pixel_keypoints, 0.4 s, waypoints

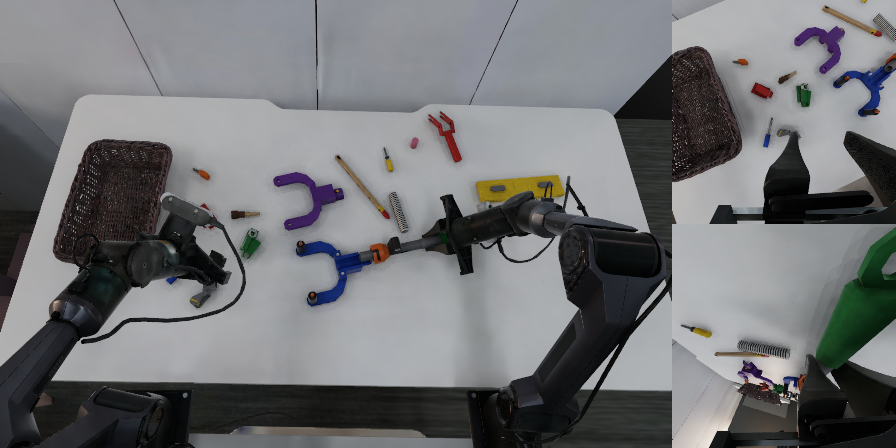R 207 38 941, -57 25 78, 22 96 -15, 22. L -236 55 769, 15 2 99, 91 39 -15, 63. Camera 903, 3 -41 -91

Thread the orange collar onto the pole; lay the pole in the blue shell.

R639509508592523505595536509 L332552501388560500348532501
